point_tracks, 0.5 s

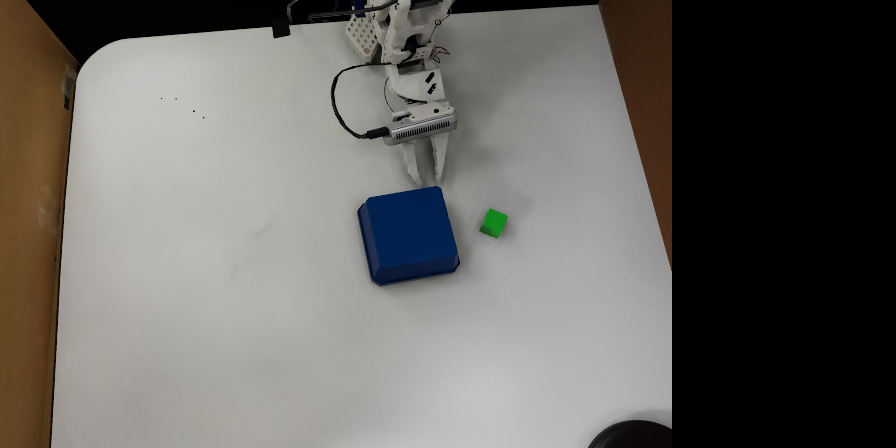R 113 -61 800, 22 96 16, 97 -23 6, 19. Camera 749, -1 -35 -94
0: (405.1, 83.8, 0.780)
1: (409.0, 180.3, 0.799)
2: (438.3, 173.4, 0.801)

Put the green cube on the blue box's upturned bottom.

0: (404.6, 81.1, 0.782)
1: (408.5, 177.4, 0.801)
2: (437.9, 170.5, 0.803)
